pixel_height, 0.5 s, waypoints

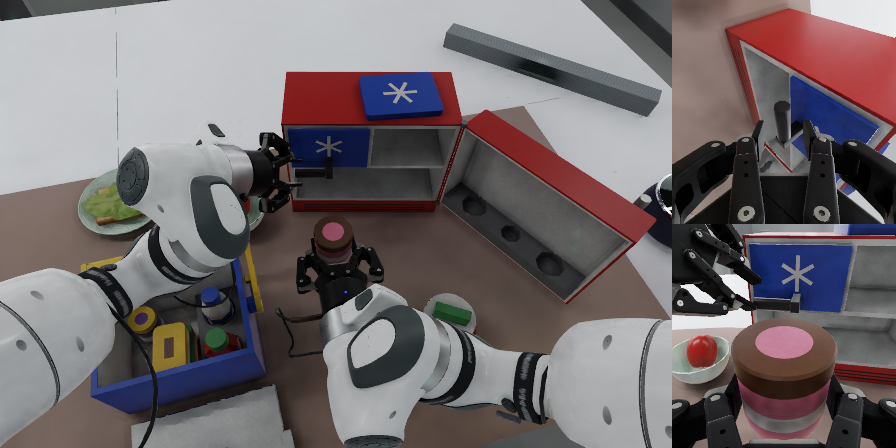R -3 647 392, -15 25 96, 99 0 15, 65. L -74 622 528, 49 65 57, 4 -67 74, 41. Camera 834, 0 83 55, 100 0 0

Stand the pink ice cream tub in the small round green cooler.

R333242187500500500459 L296188234485536527499
